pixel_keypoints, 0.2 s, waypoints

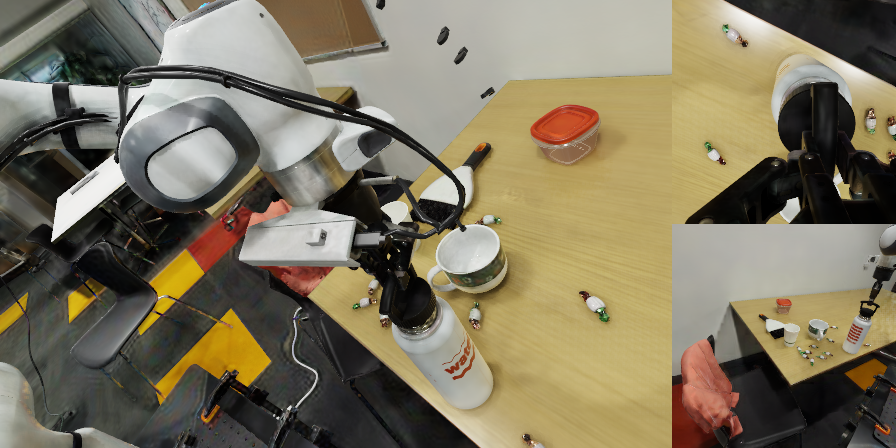R 72 68 485, 51 67 54, -76 6 64, 18. Camera 647, -50 -66 -55

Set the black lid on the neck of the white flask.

R511495519564589529550589505
